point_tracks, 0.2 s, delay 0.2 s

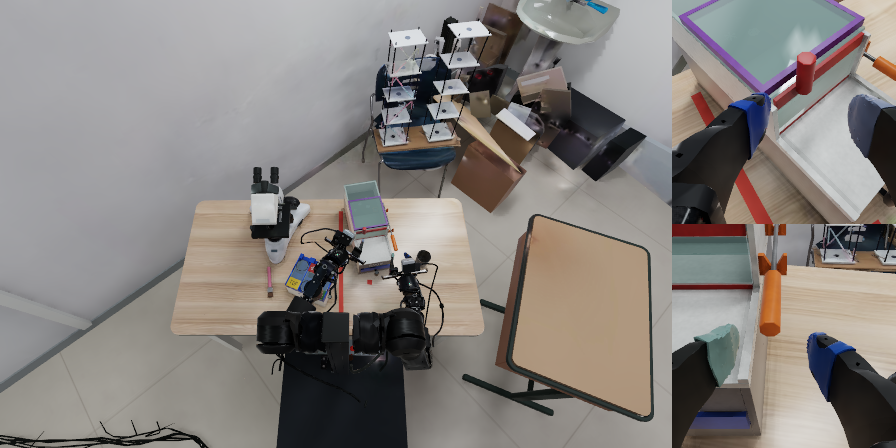R 236 116 1310, -15 -77 62, 99 -15 6, 40. L 75 48 1265, 56 -52 65, 81 51 -29, 45. Camera 1354, -2 -47 -88
0: (407.8, 282.8, 1.235)
1: (391.1, 256.1, 1.308)
2: (406.7, 253.7, 1.312)
10: (338.4, 256.4, 1.188)
11: (364.2, 241.9, 1.256)
12: (349.3, 232.6, 1.275)

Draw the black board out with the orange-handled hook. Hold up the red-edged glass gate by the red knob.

0: (405.9, 277.5, 1.248)
1: (389.4, 251.3, 1.321)
2: (404.8, 248.9, 1.324)
10: (340.5, 253.7, 1.201)
11: (365.6, 239.5, 1.271)
12: (351.1, 230.5, 1.289)
